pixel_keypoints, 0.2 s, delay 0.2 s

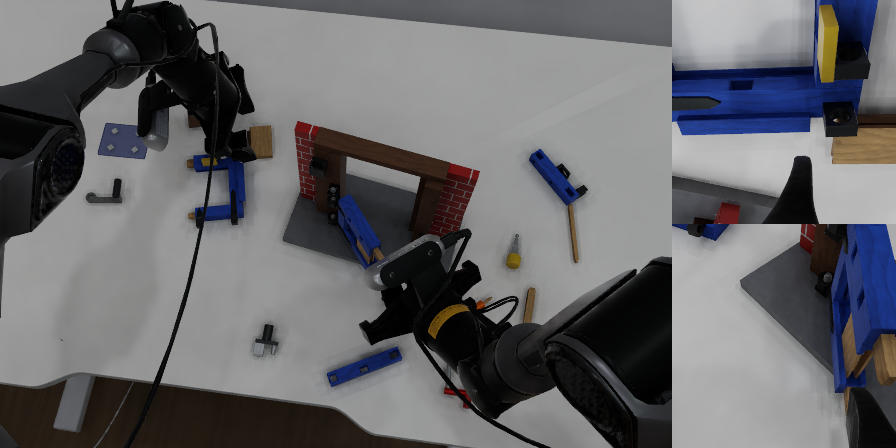R 64 59 855, -40 -36 84, 86 -47 21, 17. L -122 -123 967, 34 36 87, -8 -91 41, 67. Camera 886, 0 -40 -92

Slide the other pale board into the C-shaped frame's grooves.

R608647500539588499570563501 L364284496408309497411399498
